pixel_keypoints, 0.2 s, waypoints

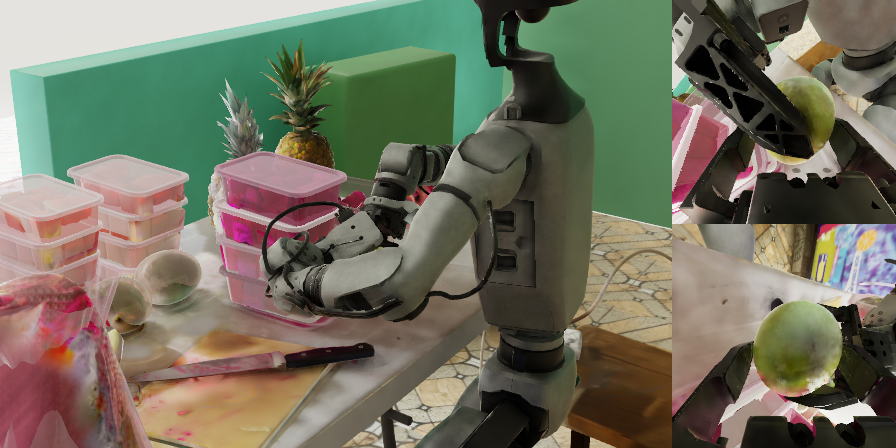R 43 69 1328, -27 92 -28, -35 -37 -86, 81. L 42 69 1328, 61 13 78, 46 74 -48, 72. Camera 640, 0 -93 -36

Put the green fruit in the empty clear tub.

R553456500538586487524565513 L475563500539596508521553493
